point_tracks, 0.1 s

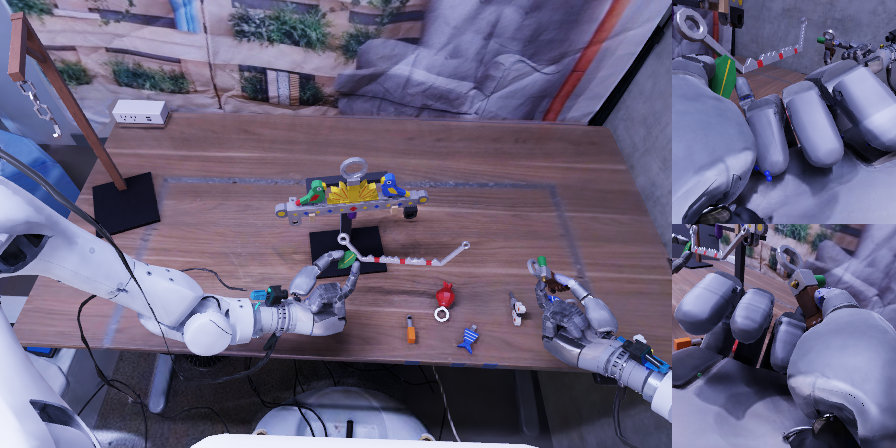R 389 99 782, -39 -90 16, 62 -39 -68, 14, tips -45 -153 236, -44 -176 237, -19 -135 143, 4 -133 146, 21 -137 140. L 23 68 824, 61 -80 -1, 78 59 20, 22, tips -78 151 215, -80 184 217, -35 141 113, -14 141 110, 7 145 107. Camera 881, 0 -58 -81
0: (584.0, 342.2, 0.762)
1: (542.6, 281.9, 0.793)
2: (560.8, 276.1, 0.770)
3: (-0.045, -0.153, 0.236)
4: (-0.044, -0.176, 0.237)
5: (-0.019, -0.135, 0.143)
6: (0.004, -0.133, 0.146)
7: (0.021, -0.137, 0.140)
10: (309.8, 309.6, 0.825)
11: (356.6, 266.0, 0.828)
12: (339.4, 253.2, 0.820)
13: (-0.078, 0.151, 0.215)
14: (-0.080, 0.184, 0.217)
15: (-0.035, 0.141, 0.113)
16: (-0.014, 0.141, 0.110)
17: (0.007, 0.145, 0.107)

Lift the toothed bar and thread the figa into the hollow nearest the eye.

0: (585.6, 347.9, 0.729)
1: (550.3, 282.2, 0.748)
2: (562.3, 278.9, 0.737)
3: (-0.046, -0.153, 0.236)
10: (327.8, 312.0, 0.799)
11: (371.9, 264.5, 0.785)
12: (363.4, 258.7, 0.780)
13: (-0.079, 0.150, 0.215)
14: (-0.080, 0.185, 0.217)
16: (-0.014, 0.141, 0.109)
